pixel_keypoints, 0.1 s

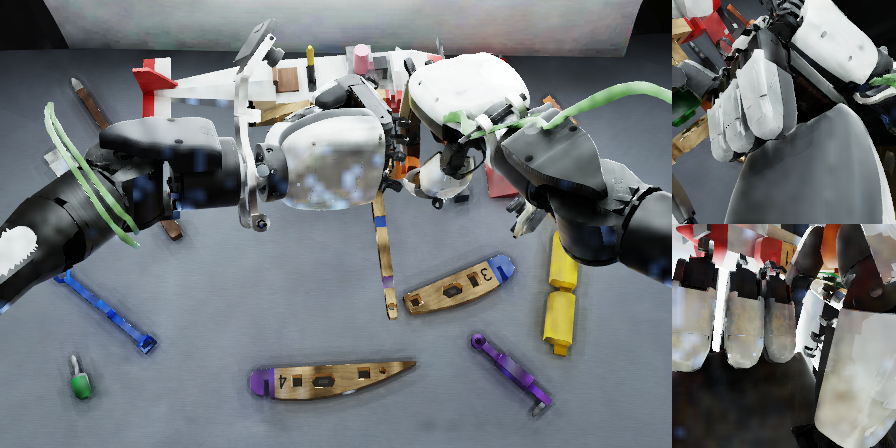R 75 -56 737, -70 37 61, 13 91 -40, 10, tips 39 89 67, 40 55 72, 25 72 4, 40 72 -9, 54 69 -26. L 5 -104 734, 12 -7 99, 99 13 -11, 14, tips 31 -88 67, 31 -49 67, 17 -69 6, 31 -69 -8, 46 -70 -20. Camera 745, 0 -44 -90

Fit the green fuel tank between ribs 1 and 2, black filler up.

R675323505572393502575419507t500500500i500500500 L489328500515346501495342499
